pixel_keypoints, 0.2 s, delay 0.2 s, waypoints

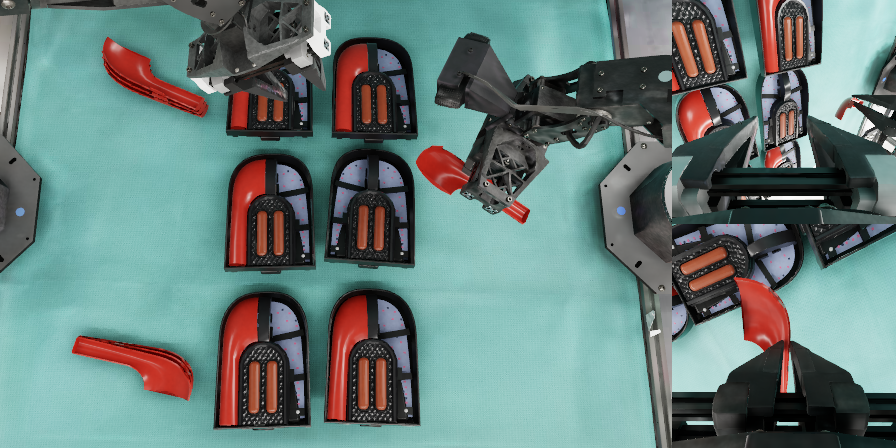R 161 -69 713, -33 21 92, 44 -83 34, 4. L -41 -154 663, 49 27 83, 87 -14 -47, 46. Camera 791, 1 -23 -97

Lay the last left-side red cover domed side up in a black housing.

R686325478598379463606364466 L362285542475305499436336525
